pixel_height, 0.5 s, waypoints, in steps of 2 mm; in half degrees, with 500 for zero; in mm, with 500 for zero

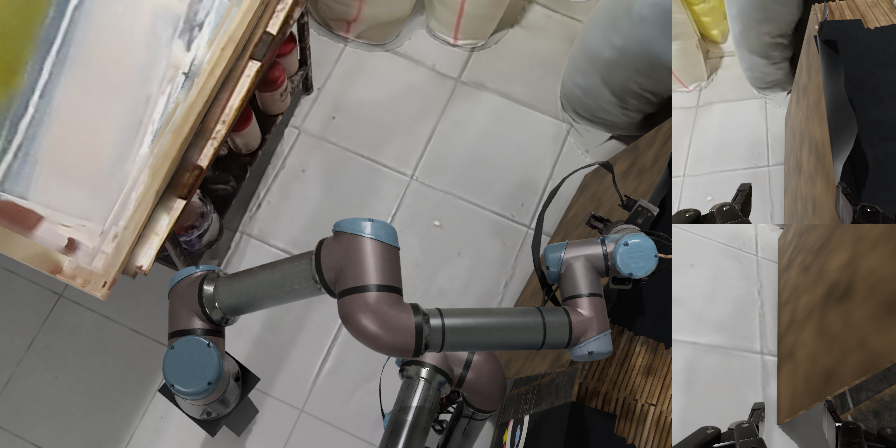R 339 2103 340, 62 65 44, 77 -39 -50, 50. L 598 1543 576, 22 85 48, 85 8 -52, 70. Camera 2234, 0 93 36, 100 0 0

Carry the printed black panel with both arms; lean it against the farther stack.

done
